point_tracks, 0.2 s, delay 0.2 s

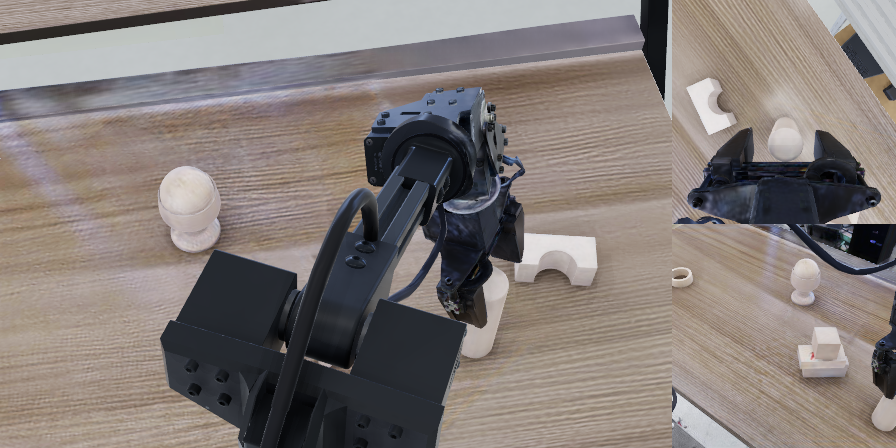R 108 38 724, 24 63 74, -47 74 -48, 52. Camera 722, 0 -55 -84
0: (463.8, 164.2, 0.636)
1: (507.4, 240.4, 0.742)
2: (467.4, 317.4, 0.707)

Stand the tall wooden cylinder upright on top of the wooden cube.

0: (461.3, 179.8, 0.646)
1: (504.2, 252.3, 0.752)
2: (465.2, 329.1, 0.717)
